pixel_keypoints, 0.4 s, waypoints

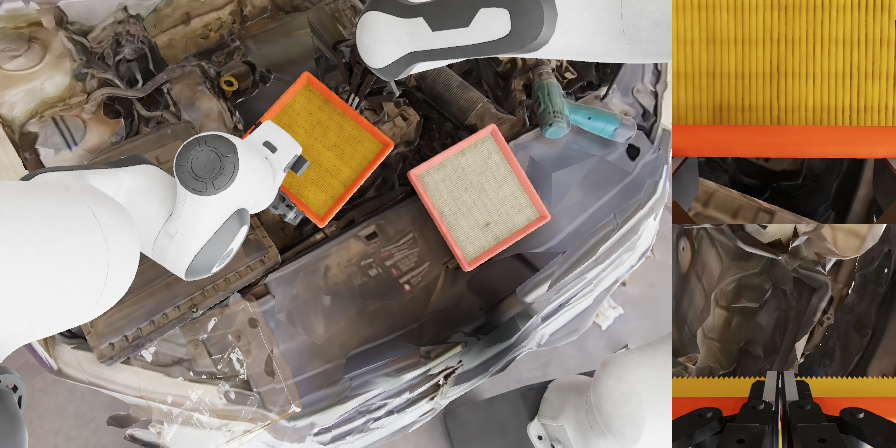R 35 -218 893, -27 44 86, 76 65 -9, 1. L -110 -53 872, 9 3 100, 76 64 -9, 85. Camera 896, 0 -40 -92

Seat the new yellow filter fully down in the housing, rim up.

R540228518513296516518305516 L410390523451442517413377521
